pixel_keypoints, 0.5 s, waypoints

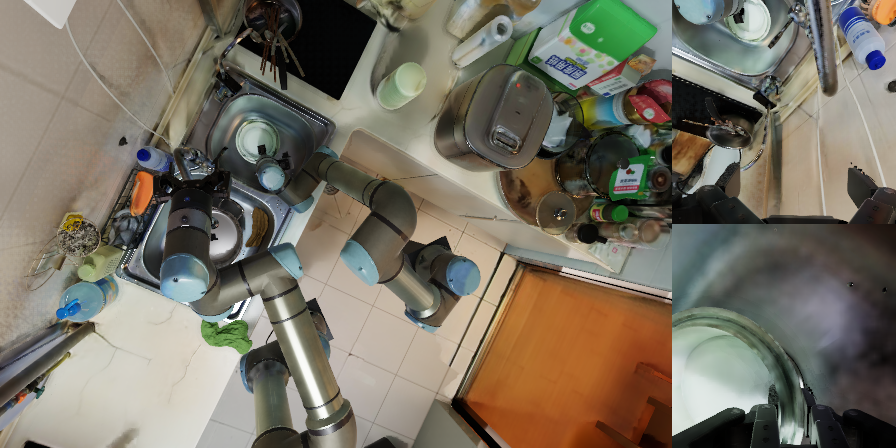R -266 -235 1475, -24 -31 92, 18 92 36, 21. L -301 -129 858, -18 -74 65, -98 9 -17, 87. Camera 1555, 19 7 -98

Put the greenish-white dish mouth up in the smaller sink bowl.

R431414504428401506429409501 L357469500332412499388408501
